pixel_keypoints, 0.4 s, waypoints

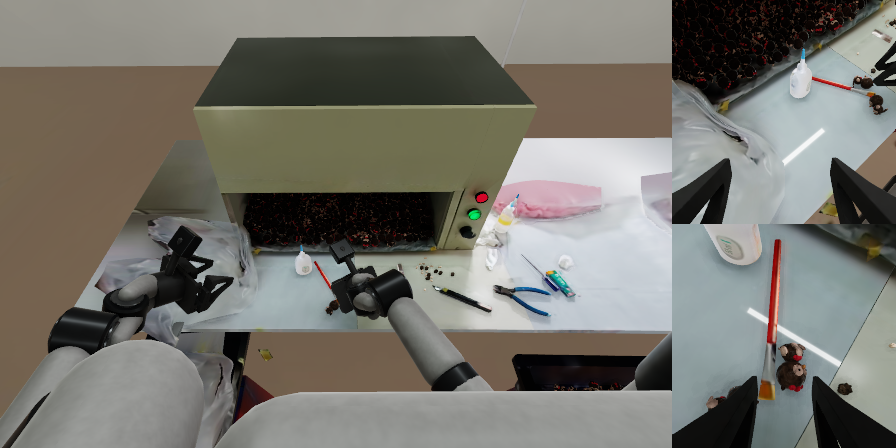R 20 152 782, -31 17 93, 86 -37 36, 34. L -236 98 663, 54 -11 84, 77 47 -43, 63. Base. Camera 717, -1 -69 -72

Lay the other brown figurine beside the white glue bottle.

R531601508500608505521591508 L324597499397591499369555501 B500500500
